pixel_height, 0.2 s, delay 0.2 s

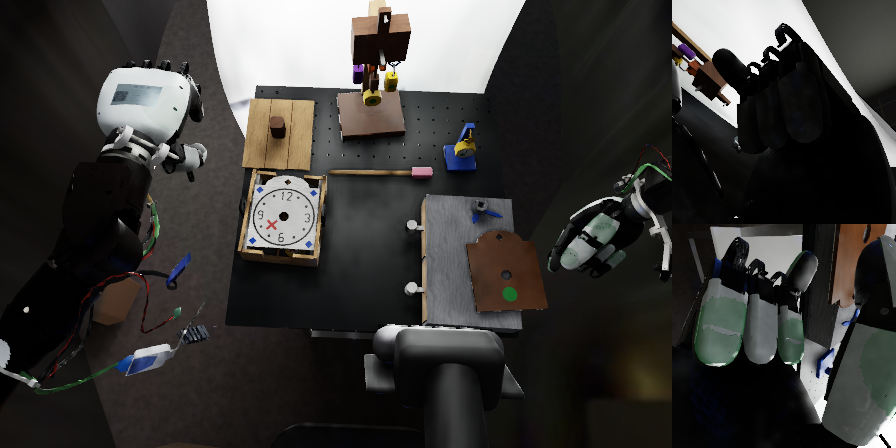R 372 719 210, -96 7 -28, -4 -99 -10, 32, tips 40 100 69, 43 46 77, 23 76 1, 39 72 -12, 53 71 -25. L -191 536 343, 57 75 33, -4 -37 93, 29, tips 33 -100 76, 36 -48 83, 15 -76 10, 30 -76 -4, 44 -76 -15. Camera 784, 0 93 36, 100 0 0

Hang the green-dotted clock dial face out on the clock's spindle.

R545268047498498500498t500499500i500500500l500500501 L195133247500499500504t500500500i500500500
